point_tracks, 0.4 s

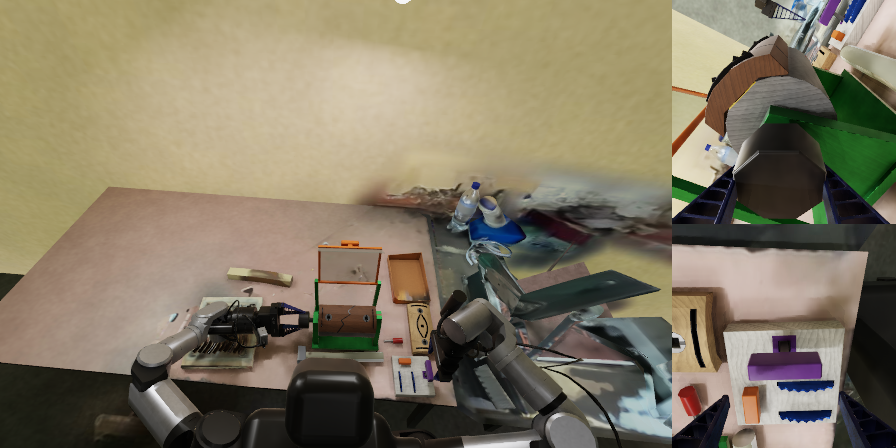R 297 430 944, -3 70 71, -1 71 -70, 75. L -112 323 1040, 100 3 0, -3 94 33, 54. Camera 1077, 3 -70 -71
0: (444.4, 348.5, 0.859)
1: (430.1, 349.2, 0.978)
2: (436.6, 381.4, 0.911)
10: (267.2, 319.1, 1.040)
11: (303.0, 329.1, 1.053)
12: (302.8, 310.5, 1.028)

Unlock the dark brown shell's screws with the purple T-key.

0: (440.8, 352.8, 0.879)
1: (427.7, 353.0, 0.998)
2: (433.9, 385.0, 0.930)
10: (267.2, 319.1, 1.040)
11: (303.0, 326.1, 1.049)
12: (302.8, 313.7, 1.032)
